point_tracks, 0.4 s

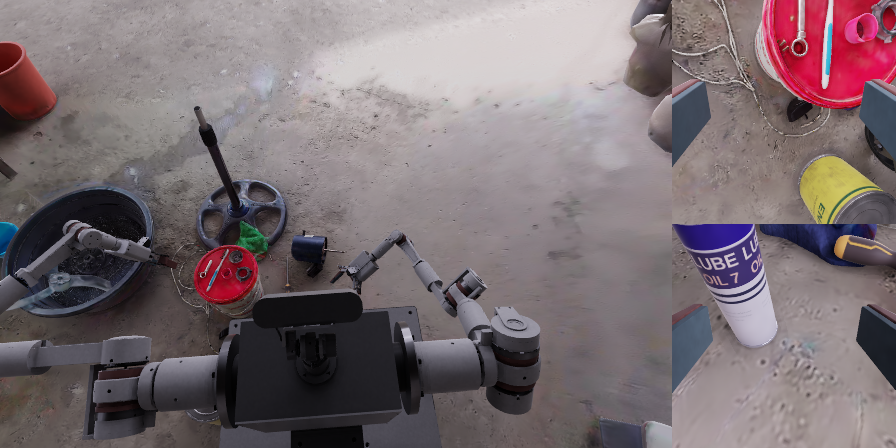R 3 259 1471, -69 68 25, -48 -69 54, 77. L -547 131 1226, 33 37 87, 92 6 -38, 77. Camera 1502, -2 -51 -86
0: (358.5, 270.9, 1.441)
1: (342.9, 301.2, 1.445)
2: (330.7, 281.6, 1.497)
10: (136.3, 253.4, 1.122)
11: (177.2, 266.3, 1.208)
12: (154.6, 263.2, 1.245)

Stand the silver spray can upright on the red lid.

0: (371.4, 275.3, 1.452)
1: (354.4, 304.9, 1.450)
2: (341.2, 284.4, 1.496)
10: (137.0, 253.9, 1.122)
11: (178.0, 266.8, 1.207)
12: (155.0, 263.5, 1.245)
